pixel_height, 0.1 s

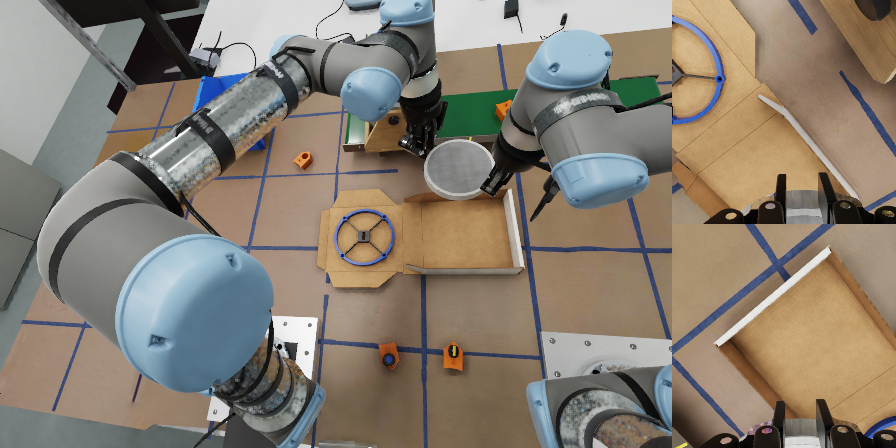R 180 640 356, -8 99 7, -66 0 -75, 24. L 59 639 463, 8 99 -7, 65 0 76, 25. Camera 859, -20 89 42, 98 22 0

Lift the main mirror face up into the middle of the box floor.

R494193203500502500500 L430158202500503500499
